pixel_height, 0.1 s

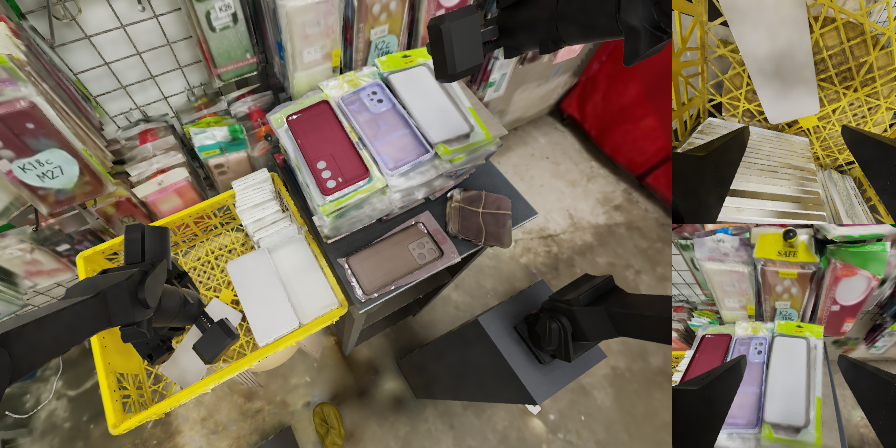R 157 267 392, -36 63 68, 88 -1 47, 86. L -227 612 135, 11 98 16, -72 -4 70, 86. Camera 752, 0 89 45, 100 0 0

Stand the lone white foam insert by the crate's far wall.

R464036486500500500500 L212313128497487495501
